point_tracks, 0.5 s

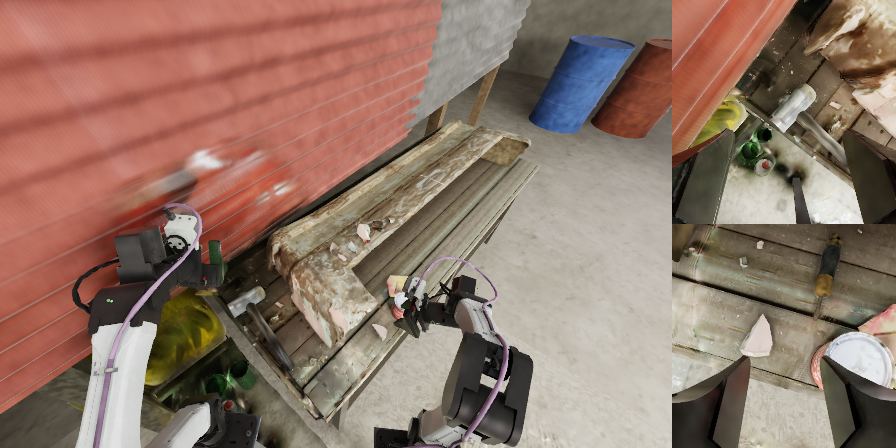R 191 267 809, -77 5 64, 46 -64 61, 57. L -314 100 660, 8 -23 97, 99 8 -6, 87. Camera 869, 1 -70 -71
0: (441.8, 321.6, 0.733)
1: (396.3, 325.8, 0.786)
2: (404.6, 303.7, 0.833)
10: (173.3, 288.2, 0.544)
11: (227.3, 267.4, 0.657)
12: (184.5, 263.5, 0.664)

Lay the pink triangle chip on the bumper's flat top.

0: (438.1, 334.2, 0.750)
1: (393.2, 340.3, 0.790)
2: (399.3, 316.7, 0.842)
10: (173.3, 288.1, 0.544)
11: (227.3, 267.4, 0.657)
12: (184.5, 263.4, 0.663)
